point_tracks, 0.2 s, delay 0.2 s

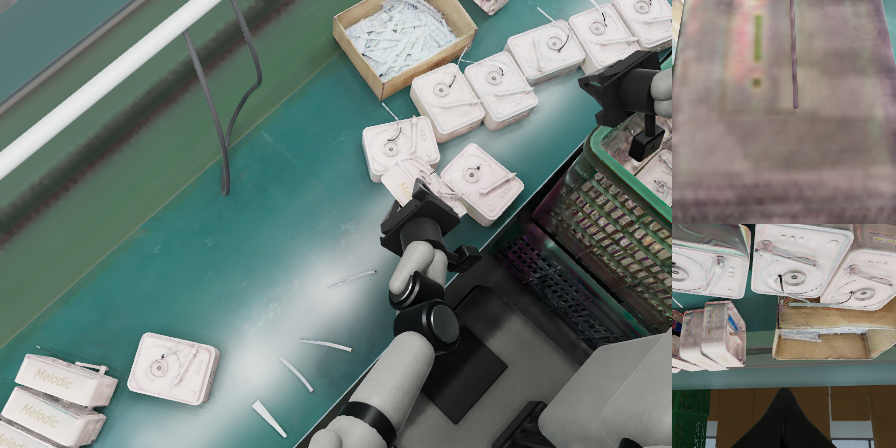R 376 -212 879, -38 -31 87, -82 56 -15, 0. L 114 -46 888, -5 -65 76, -62 61 48, 42. Camera 992, -1 -29 -96
0: (653.1, 92.6, 0.774)
1: (590.3, 79.9, 0.881)
2: (580.3, 86.8, 0.877)
10: (423.6, 247.4, 0.797)
11: (397.1, 207.0, 0.903)
12: (425.2, 180.8, 0.873)

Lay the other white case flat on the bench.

0: (653.0, 92.4, 0.774)
1: (590.2, 79.8, 0.880)
2: (580.3, 86.7, 0.877)
10: (425.5, 270.5, 0.853)
11: (410.7, 216.9, 0.943)
12: (417.3, 208.8, 0.930)
